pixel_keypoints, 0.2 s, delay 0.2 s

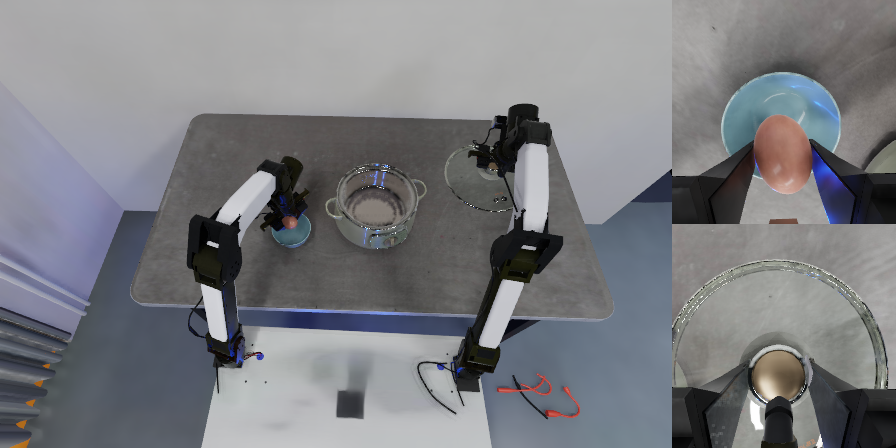R 427 -158 975, 9 11 99, 98 16 -11, 45. L -135 -3 1042, 3 47 88, 72 -62 31, 43. Camera 987, -1 -51 -86

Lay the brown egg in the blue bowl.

R672394500651414498659415503 L451481544463501539450518542
